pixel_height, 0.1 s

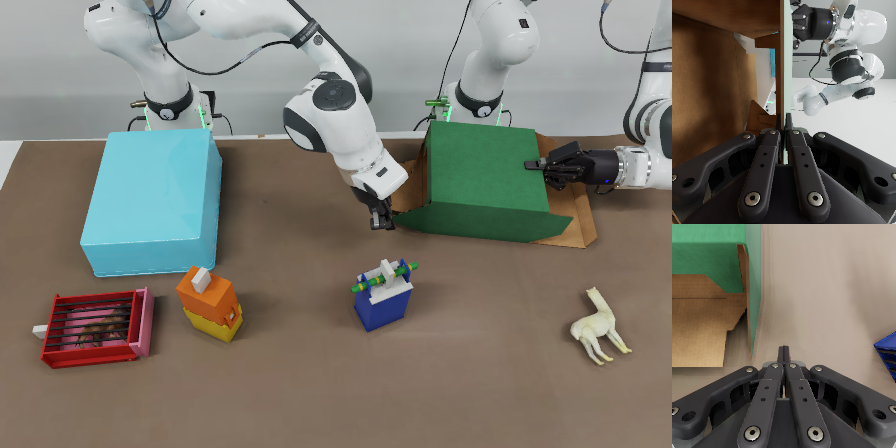R 125 830 603, 36 93 -5, -11 -1 -99, 1. L 422 766 713, -99 8 7, -8 -100 1, 5. Camera 889, 2 81 59, 100 -2 0

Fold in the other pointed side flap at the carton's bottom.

R403222051501500502499 L528168118500499497495
